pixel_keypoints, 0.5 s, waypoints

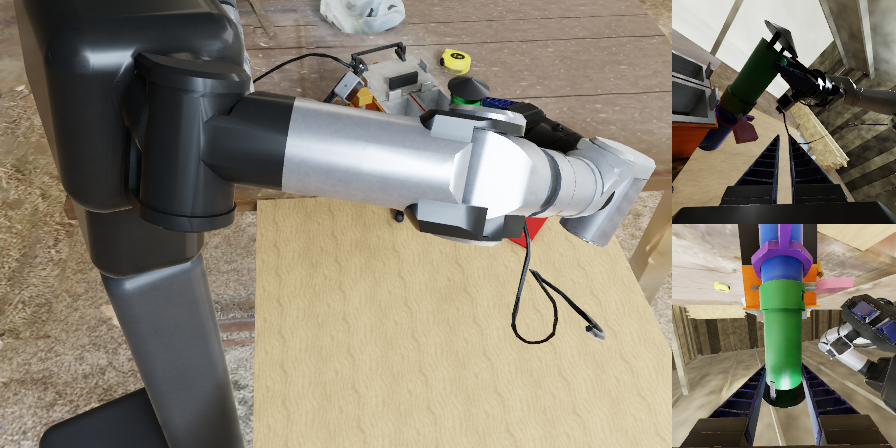R 202 -184 1022, -46 -46 76, -88 33 -34, 48. L 110 -101 1023, 96 22 -19, -20 2 -98, 15. Camera 895, 0 -69 -73

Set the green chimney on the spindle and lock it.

R682358494636315488625321503 L497380500569402502571404498
